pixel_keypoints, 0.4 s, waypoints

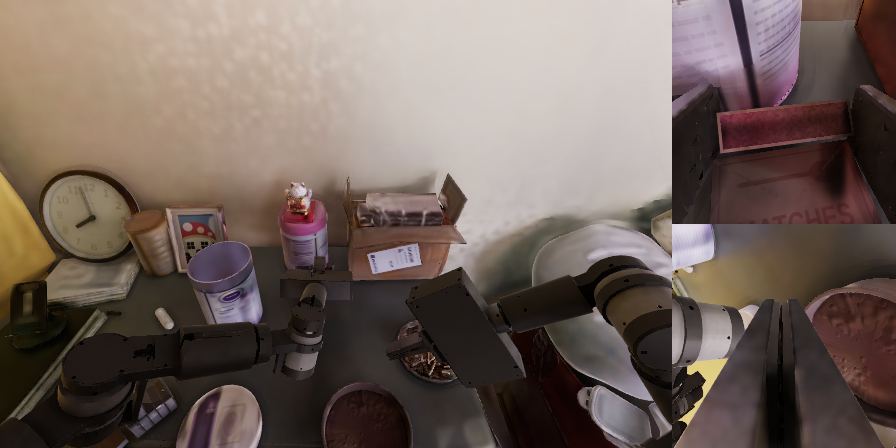R 97 205 472, -73 47 49, 57 82 7, 0. L -37 125 779, 3 -10 99, 100 3 -3, 49. Base. Camera 583, 0 -83 -56

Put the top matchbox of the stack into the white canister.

R629655500556680500563695500 L482590505497571505474570504 B500500500
